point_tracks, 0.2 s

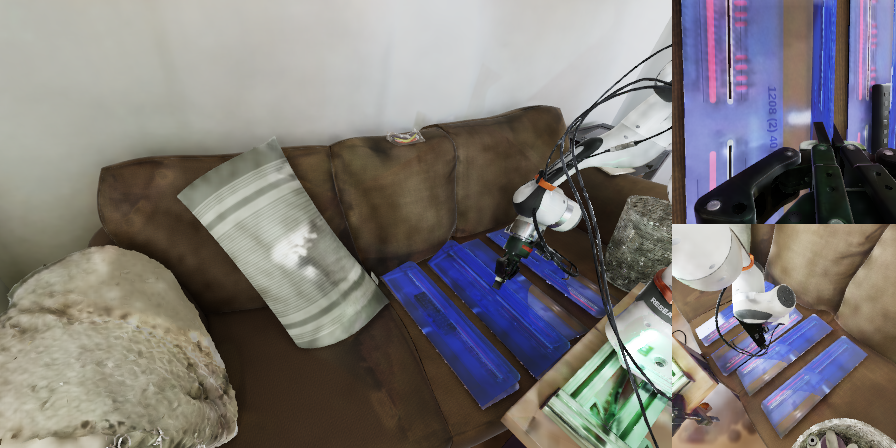R 522 198 1049, -43 90 10, -73 -28 -63, 4. Camera 883, 5 -80 -59
0: (515.6, 252.2, 1.037)
1: (499.3, 286.0, 1.057)
2: (496.2, 284.8, 1.041)

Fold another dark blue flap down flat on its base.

0: (514.5, 251.3, 1.042)
1: (497.5, 284.7, 1.057)
2: (495.0, 283.6, 1.044)
